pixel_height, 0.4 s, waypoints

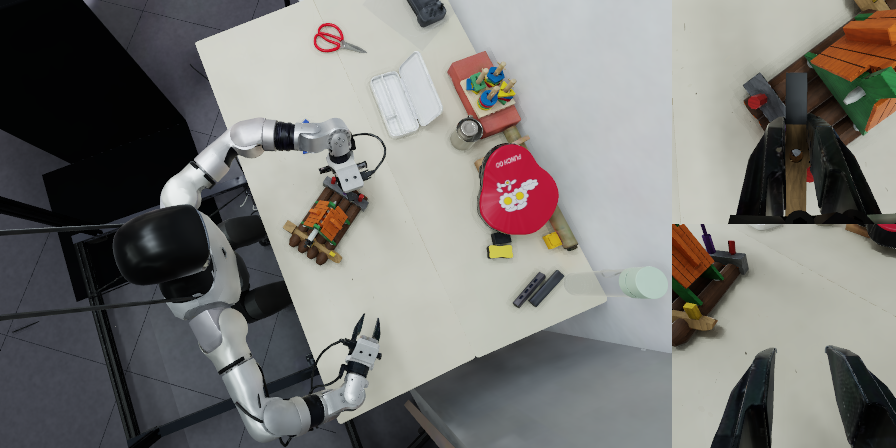R 83 920 -62, 28 37 89, 95 0 -30, 30. L 30 913 265, 16 86 -48, -94 -1 -34, 13. Camera 1040, 0 98 19, 100 0 0

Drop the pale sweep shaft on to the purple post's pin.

R370320120500500500501 L349191118501507500487
